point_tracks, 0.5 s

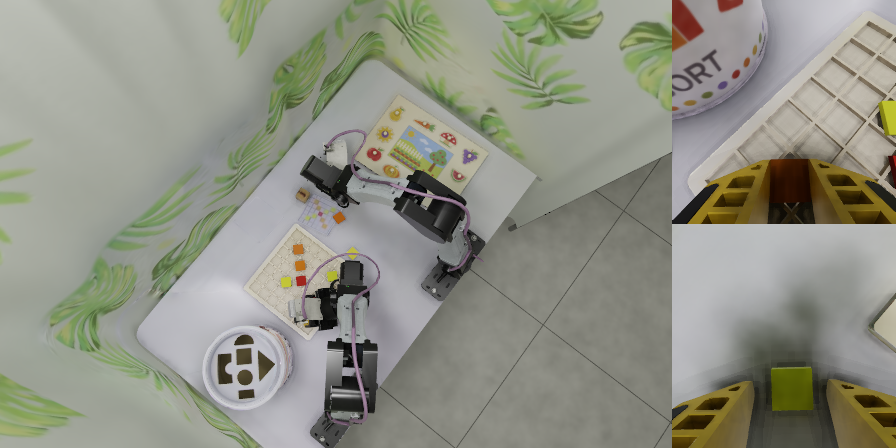R 0 -139 1386, -6 -30 95, 99 -11 3, 47. L -81 228 1313, -70 23 68, -13 -97 19, 25. Camera 1352, 0 -18 -98
0: (338.8, 183.0, 1.272)
1: (323.6, 174.5, 1.385)
2: (348.1, 171.8, 1.387)
10: (337.2, 306.9, 1.231)
11: (303.8, 303.6, 1.318)
12: (305.9, 321.1, 1.309)

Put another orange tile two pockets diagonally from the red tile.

0: (338.8, 182.7, 1.271)
1: (323.9, 173.6, 1.384)
2: (348.6, 171.0, 1.385)
10: (337.3, 307.6, 1.228)
11: (304.1, 304.5, 1.314)
12: (305.9, 320.5, 1.306)
